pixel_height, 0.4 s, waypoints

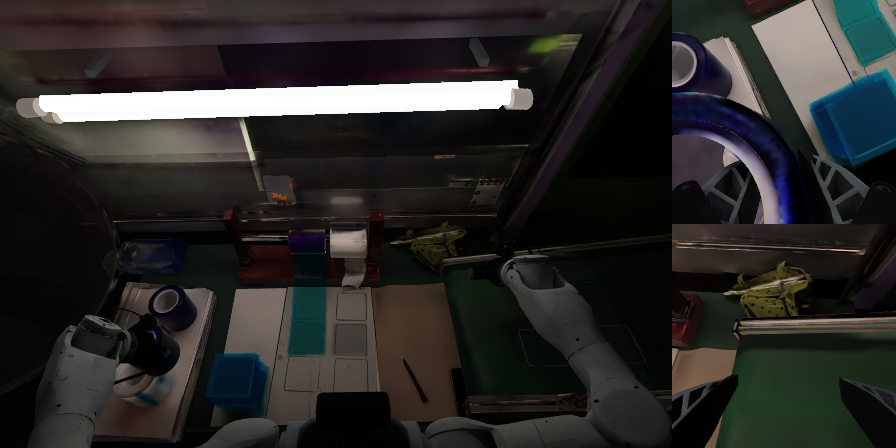R 432 925 556, -4 81 58, 100 0 6, 80. L -503 926 327, 12 95 29, 90 2 -44, 24. Camera 1245, -3 77 63, 100 3 0

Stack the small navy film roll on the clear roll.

R487272320 L134356320499485500476
